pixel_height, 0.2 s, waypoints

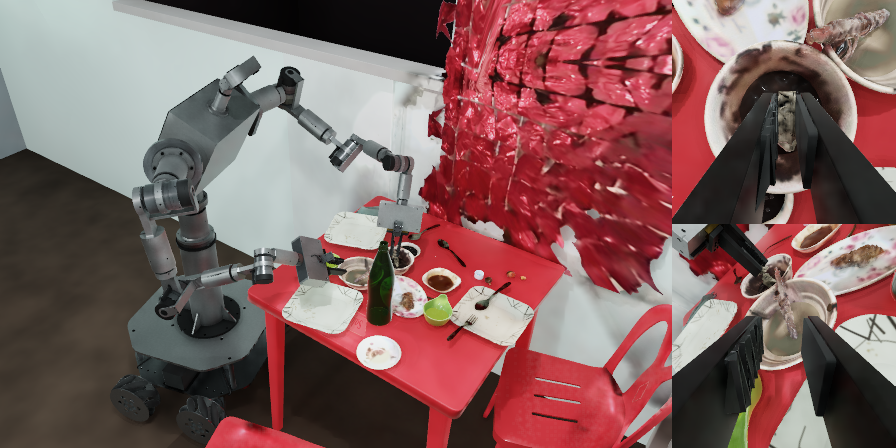R 12 1153 1449, 73 52 44, 21 45 -87, 27. L 196 1189 1574, -12 92 -37, -98 -4 21, 12. Camera 1259, 0 56 83, 100 0 0

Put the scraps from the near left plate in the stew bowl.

R322276099518510509499 L394259045501500501488
